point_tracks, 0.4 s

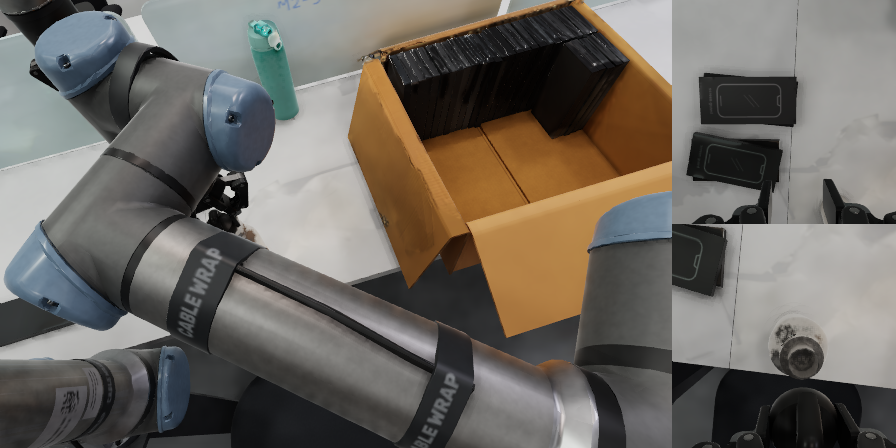R -180 2 579, 9 47 88, 91 -39 11, 47. L -369 -207 616, 9 47 88, 95 -32 7, 38. Camera 757, -10 -47 -88
0: (186.0, 181.0, 0.474)
1: (199.8, 233.8, 0.576)
2: (240.5, 217.0, 0.583)
10: (59.4, 32.4, 0.511)
11: (130.7, 94.1, 0.618)
12: (96.0, 104.5, 0.614)

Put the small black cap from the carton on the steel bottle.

0: (188.5, 170.1, 0.500)
1: (212.9, 217.8, 0.603)
2: (228.9, 211.3, 0.607)
10: (59.4, 32.3, 0.511)
11: (130.6, 94.1, 0.618)
12: (96.1, 104.5, 0.614)
